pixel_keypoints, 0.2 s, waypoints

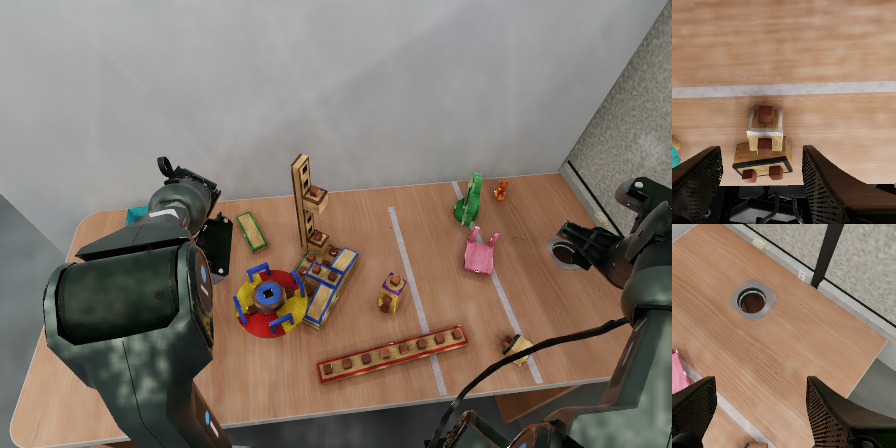R 376 62 527, 36 19 92, 74 55 -40, 56. L -297 78 663, -49 54 69, 8 81 -58, 51. Camera 657, 0 -60 -80

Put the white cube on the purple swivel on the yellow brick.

R807555500745542502806595498 L336522528317605520326548526
